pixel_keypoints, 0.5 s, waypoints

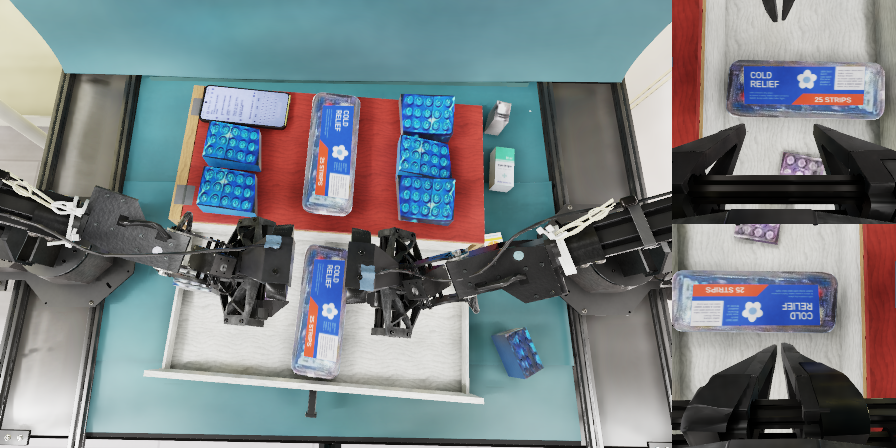R 43 99 680, -53 19 83, 9 -96 28, 0. L -79 87 675, 55 27 79, -8 96 -27, 63. Camera 806, 1 -28 -96

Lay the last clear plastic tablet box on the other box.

R576611523527625522528607521 L392589532442648531448567531
